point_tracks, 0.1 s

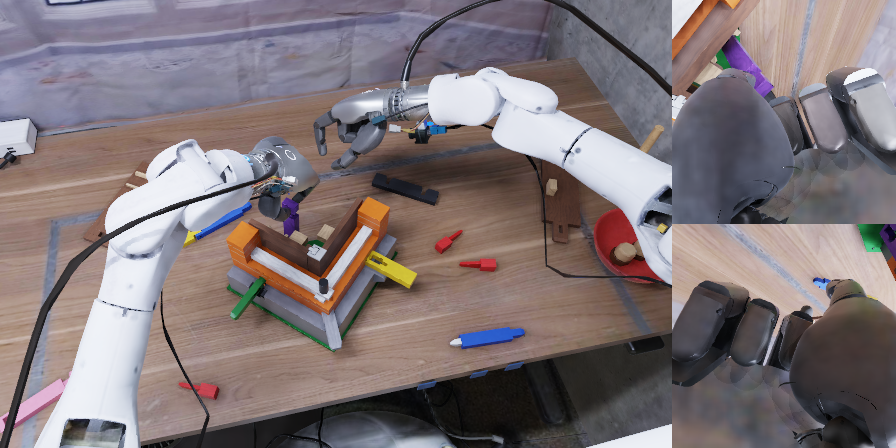R -12 -116 938, -41 68 61, 51 72 -46, 25, tips -31 -140 247, -30 -174 249, -8 -135 151, 11 -139 143, 32 -146 135. L -72 -27 867, -13 44 89, 48 -76 45, 12, tips -19 156 236, -19 175 237, 0 141 147, 18 144 139, 35 150 128. Camera 883, 0 -56 -83
0: (359.1, 102.8, 0.865)
1: (323.0, 149.8, 0.949)
2: (336.0, 167.0, 0.928)
3: (-0.031, -0.140, 0.247)
4: (-0.030, -0.174, 0.249)
5: (-0.008, -0.135, 0.151)
6: (0.011, -0.139, 0.143)
7: (0.032, -0.146, 0.135)
10: (296.5, 168.1, 0.761)
11: (296.7, 200.3, 0.874)
12: (286.7, 214.6, 0.860)
13: (-0.019, 0.156, 0.236)
14: (-0.019, 0.175, 0.237)
15: (0.000, 0.141, 0.147)
16: (0.018, 0.144, 0.139)
17: (0.035, 0.150, 0.128)

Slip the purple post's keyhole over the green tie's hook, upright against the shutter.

0: (359.1, 102.8, 0.865)
1: (322.5, 149.2, 0.949)
2: (336.4, 167.5, 0.927)
4: (-0.029, -0.174, 0.249)
10: (292.8, 172.5, 0.756)
11: (291.7, 207.0, 0.867)
12: (285.3, 216.2, 0.858)
16: (0.018, 0.145, 0.138)
